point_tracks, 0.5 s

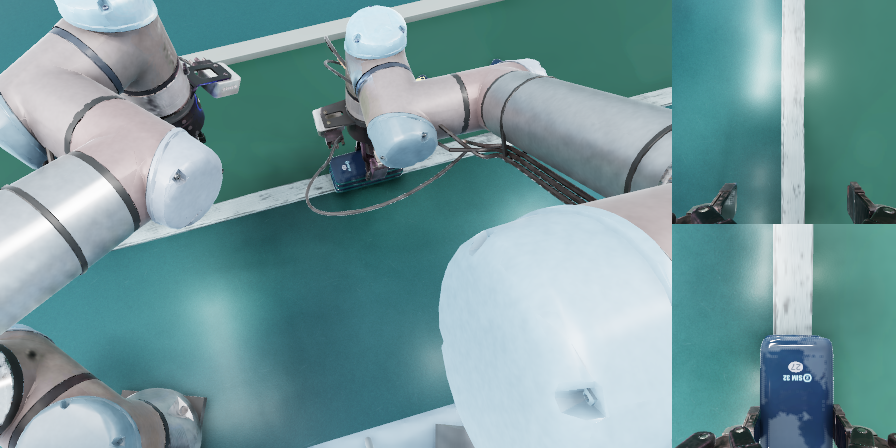R 59 -118 823, 3 39 92, -27 -89 38, 58. L -204 -88 677, 3 39 92, -26 -89 38, 88. Camera 765, -3 -38 -92
0: (369.4, 123.2, 0.713)
1: (373.3, 178.8, 0.809)
2: (361.1, 144.3, 0.838)
10: (175.9, 120.1, 0.566)
11: (199.5, 138.7, 0.697)
12: (209.7, 196.9, 0.656)

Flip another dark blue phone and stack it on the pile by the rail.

0: (368.9, 120.8, 0.707)
1: (374.4, 181.6, 0.799)
2: (359.5, 138.2, 0.836)
10: (176.0, 119.9, 0.566)
11: (199.6, 138.8, 0.697)
12: (209.8, 196.7, 0.656)
